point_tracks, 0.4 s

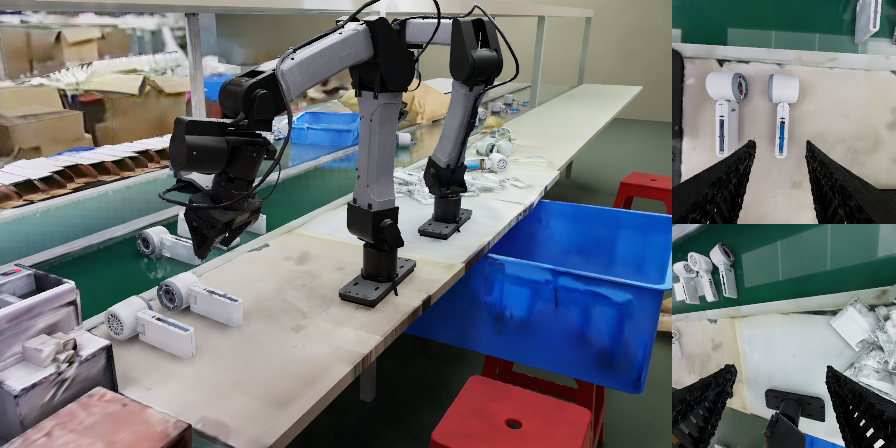R 95 -239 1463, -41 89 21, 55 5 83, 93. L -192 34 916, -36 79 50, 51 -29 81, 55. Camera 460, 0 -95 -33
0: (394.9, 82.8, 1.438)
1: (362.7, 123.6, 1.416)
2: (385.2, 132.2, 1.511)
10: (233.9, 182.2, 0.856)
11: (228.8, 238.2, 0.947)
12: (196.2, 253.4, 0.886)

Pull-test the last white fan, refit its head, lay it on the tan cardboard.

done
